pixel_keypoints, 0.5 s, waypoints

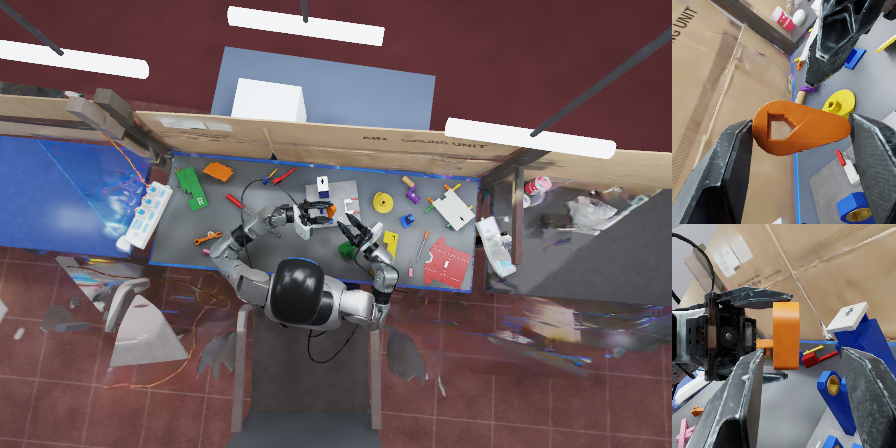R 25 -14 1121, -68 -74 0, 58 -53 62, 37. L -20 -37 1122, 98 -8 17, -6 72 69, 46. Camera 1270, 0 -15 -99

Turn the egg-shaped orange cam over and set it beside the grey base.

R533536498502501499510488494 L454486500493486487494478514
